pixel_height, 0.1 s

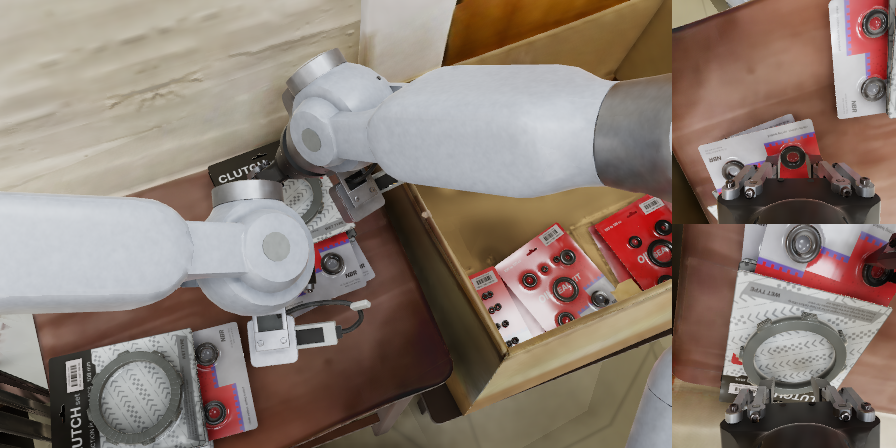R -88 811 391, -34 92 21, -76 -14 -64, 42. L -71 805 249, -3 98 22, -99 0 -12, 28. Camera 875, 0 93 38, 100 0 0

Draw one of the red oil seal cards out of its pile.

R270183062500500499500 L291312073498495500472
